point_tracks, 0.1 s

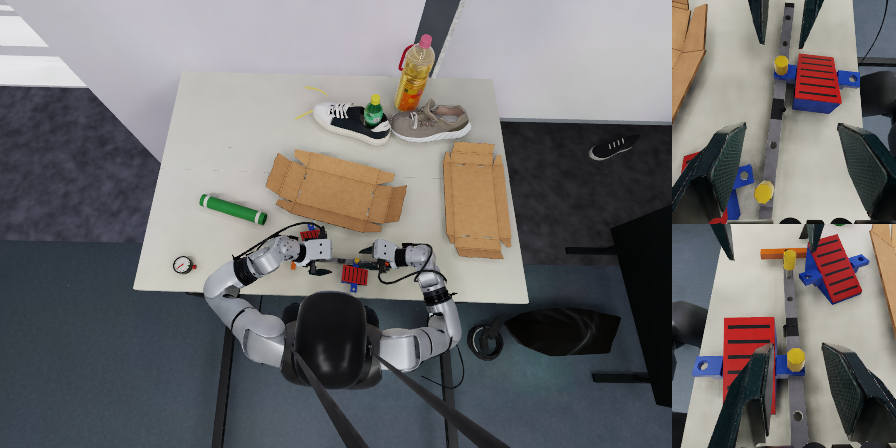R 74 98 953, -88 7 47, 11 -93 34, 32. L -20 98 930, 69 23 69, 0 95 -32, 63. Camera 1000, 2 -33 -95
0: (403.4, 257.5, 0.896)
1: (361.4, 267.4, 0.944)
2: (362.8, 249.8, 0.961)
10: (295.2, 252.0, 0.848)
11: (328.7, 274.5, 0.917)
12: (328.8, 245.0, 0.944)

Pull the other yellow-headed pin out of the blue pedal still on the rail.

0: (406.2, 257.1, 0.895)
1: (363.9, 266.7, 0.943)
2: (365.4, 248.9, 0.960)
10: (301.1, 255.8, 0.851)
11: (333.2, 280.1, 0.918)
12: (335.0, 250.2, 0.945)
